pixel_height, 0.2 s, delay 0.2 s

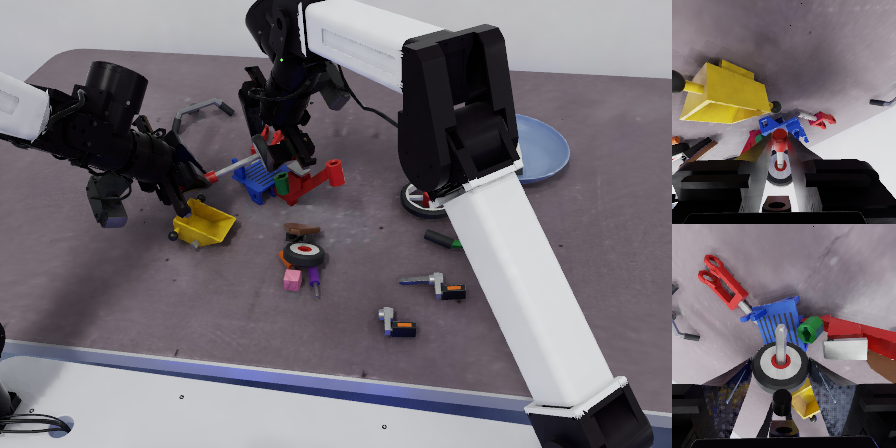R -108 465 687, -35 91 24, 46 39 -80, 55. L -192 483 647, 48 71 52, -47 -30 83, 16. Camera 550, -1 66 75, 100 1 0

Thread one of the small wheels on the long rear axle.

R255155082501500502487 L202179066500500501484
